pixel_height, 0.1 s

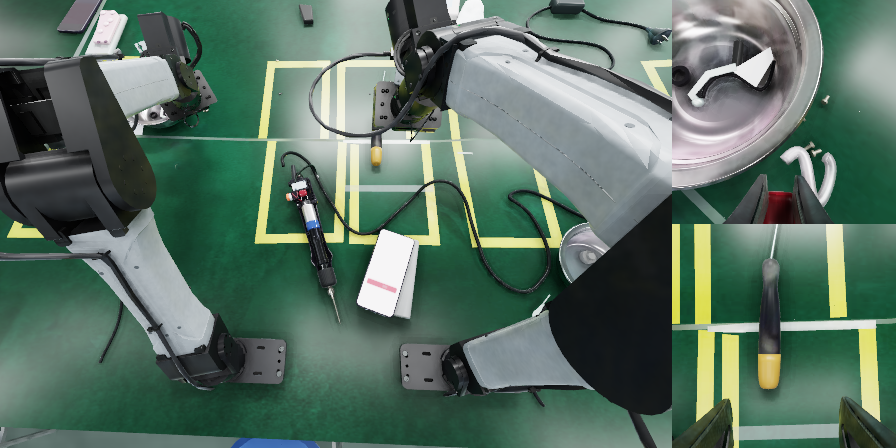R 104 406 362, -1 87 50, 100 3 -3, 56. L -345 490 488, -40 75 53, 82 3 57, 14. Camera 559, -2 93 36, 100 2 0

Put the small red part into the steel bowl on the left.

R397118153500500500501 L186092096506500501493
